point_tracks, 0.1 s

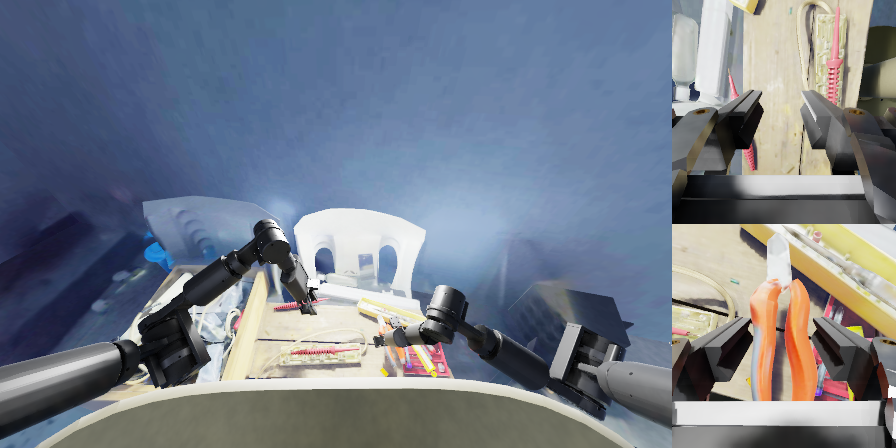R 179 385 723, -8 50 87, 97 -15 17, 56. L -76 270 714, 26 74 62, 1 63 -77, 36. Base. Camera 818, 0 -78 -63
0: (401.0, 336.3, 0.619)
1: (378.5, 340.5, 0.716)
2: (399.3, 335.0, 0.729)
10: (300.1, 284.2, 0.640)
11: (312.5, 312.8, 0.692)
12: (313.7, 297.2, 0.736)
base: (0.000, 0.000, 0.000)

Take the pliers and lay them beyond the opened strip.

0: (397.3, 329.4, 0.609)
1: (379.3, 334.5, 0.707)
2: (388.3, 330.5, 0.717)
10: (300.1, 284.2, 0.640)
11: (312.6, 313.0, 0.691)
12: (313.7, 296.9, 0.736)
